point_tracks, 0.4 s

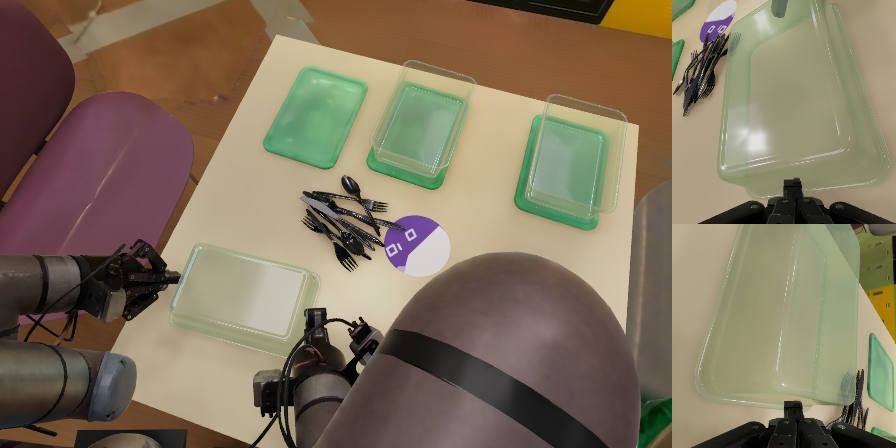R -37 147 739, -12 -41 90, 3 -91 -41, 0. L -270 90 765, 54 6 84, -30 95 12, 0. Camera 769, 0 -42 -91
0: (319.7, 366.8, 0.631)
1: (312.9, 320.5, 0.744)
2: (313.0, 310.0, 0.735)
10: (104.7, 281.4, 0.665)
11: (172.4, 283.8, 0.767)
12: (175.4, 272.6, 0.764)

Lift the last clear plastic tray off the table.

0: (316.7, 364.6, 0.617)
1: (309.5, 317.8, 0.729)
2: (309.6, 307.3, 0.721)
10: (101.6, 278.8, 0.650)
11: (171.4, 282.3, 0.752)
12: (174.6, 270.7, 0.749)
